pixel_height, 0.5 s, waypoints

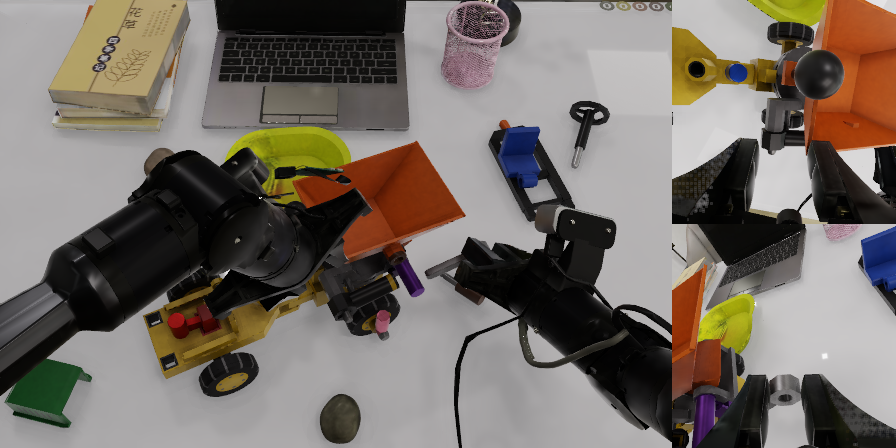R 161 612 379, -37 46 81, 87 48 13, 20. L -21 555 327, 30 89 33, 80 -43 42, 30. Camera 726, 0 83 56, 100 0 0

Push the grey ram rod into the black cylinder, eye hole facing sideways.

R471244139515485508480 L312245186512502499501
